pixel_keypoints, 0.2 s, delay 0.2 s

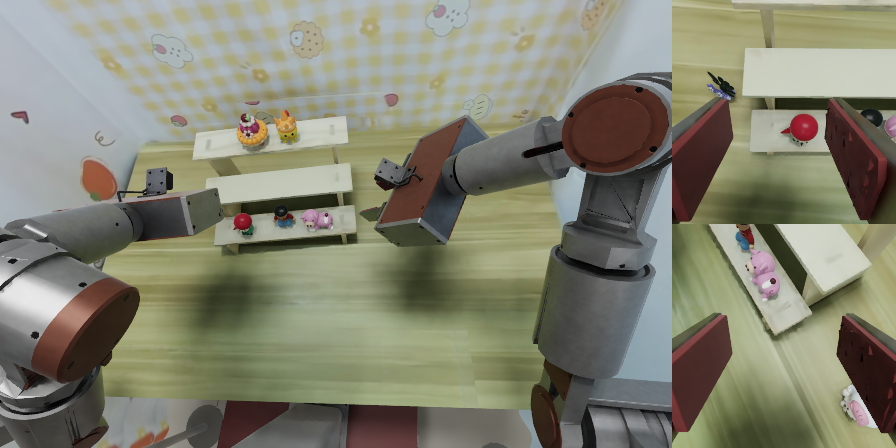R 65 -38 482, -44 10 89, 46 -83 31, 52. L -225 -36 489, 4 -22 97, 99 -10 -7, 46. Camera 627, -10 -39 -91

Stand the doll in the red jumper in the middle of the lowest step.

done
